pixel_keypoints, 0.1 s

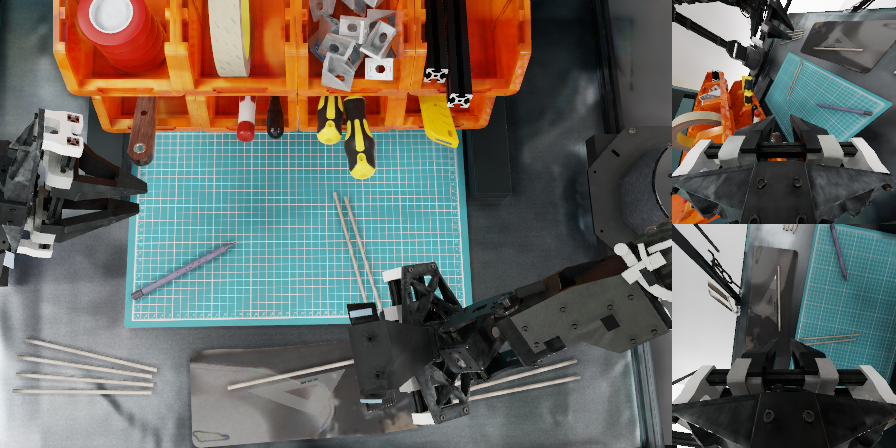R 51 135 660, -49 25 84, -19 -97 18, 19. L -204 -25 599, 84 13 52, -47 65 60, 23. Camera 791, 5 -19 -98

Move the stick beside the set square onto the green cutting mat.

R617675483547715484540667483 L172447507298490518310462519
